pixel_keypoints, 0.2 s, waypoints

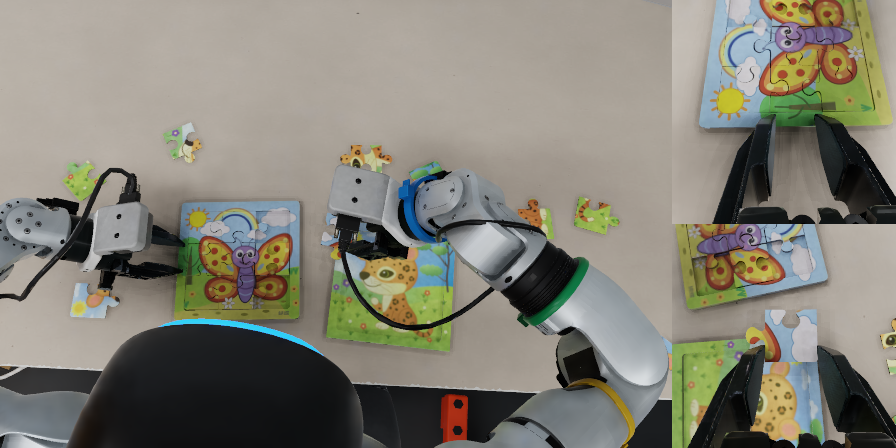R 22 9 657, -57 16 81, 19 -93 33, 39. L -193 39 678, 75 20 63, 1 95 -32, 29. Camera 672, 0 -31 -95

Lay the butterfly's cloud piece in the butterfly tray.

R550465507481532506487467503 L235529507336590506339527509
